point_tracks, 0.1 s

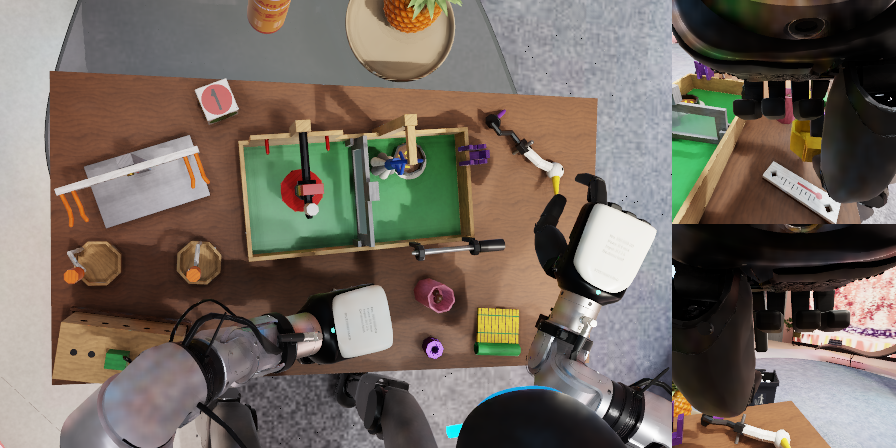R 314 -46 780, 17 -66 74, -44 62 65, 28, tips -30 -75 204, -28 -119 215, -11 -72 124, 12 -75 124, 33 -86 130. L 10 162 806, -1 26 97, 98 -17 5, 17, tips 3 85 197, 4 120 205, 10 76 122, 32 81 120, 54 87 122. Camera 1016, 18 4 -98
0: (581.9, 251.5, 0.692)
1: (581.9, 178.1, 0.764)
2: (557.2, 201.4, 0.795)
3: (-0.030, -0.075, 0.204)
4: (-0.028, -0.119, 0.215)
5: (-0.011, -0.072, 0.124)
6: (0.012, -0.075, 0.124)
7: (0.033, -0.086, 0.130)
10: (345.4, 334.5, 0.690)
11: (356.4, 338.4, 0.807)
12: (330.5, 343.0, 0.805)
13: (0.003, 0.085, 0.197)
14: (0.004, 0.120, 0.205)
15: (0.010, 0.076, 0.122)
16: (0.032, 0.081, 0.120)
17: (0.054, 0.087, 0.122)

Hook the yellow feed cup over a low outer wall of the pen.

0: (581.9, 251.6, 0.692)
1: (583.3, 176.8, 0.763)
2: (555.9, 202.7, 0.797)
3: (-0.030, -0.076, 0.204)
4: (-0.028, -0.119, 0.214)
10: (329.2, 350.1, 0.667)
11: (344.7, 344.9, 0.785)
12: (330.8, 349.5, 0.785)
14: (0.004, 0.119, 0.205)
